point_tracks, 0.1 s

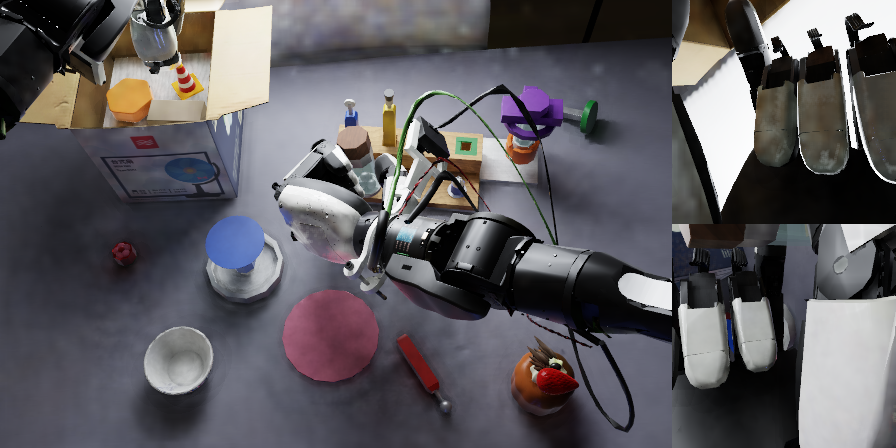R 28 -60 761, 25 -15 96, 97 -4 -26, 27, tips 40 96 67, 43 44 73, 22 73 5, 37 71 -9, 48 71 -25. L -170 -187 734, 60 38 71, 0 -88 47, 25, tips 45 -96 69, 44 -45 72, 22 -72 11, 34 -72 -3, 47 -70 -18. Camera 712, -8 -47 -88
0: (333.7, 178.1, 0.646)
1: (341.0, 169.3, 0.767)
2: (383.5, 166.7, 0.755)
3: (0.040, 0.096, 0.067)
4: (0.043, 0.044, 0.073)
5: (0.022, 0.073, 0.005)
6: (0.037, 0.071, -0.009)
7: (0.048, 0.071, -0.025)
10: (70.6, -31.0, 0.649)
11: (173.0, 26.3, 0.745)
12: (168.3, 59.5, 0.723)
13: (0.045, -0.096, 0.069)
14: (0.044, -0.045, 0.072)
15: (0.022, -0.072, 0.011)
16: (0.034, -0.072, -0.003)
17: (0.047, -0.070, -0.018)

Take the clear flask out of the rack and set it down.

0: (329.1, 185.8, 0.641)
1: (352.8, 179.0, 0.759)
2: (387.2, 176.2, 0.746)
3: (0.040, 0.097, 0.067)
10: (70.6, -31.1, 0.649)
11: (173.2, 24.4, 0.746)
12: (168.0, 61.4, 0.722)
14: (0.044, -0.046, 0.072)
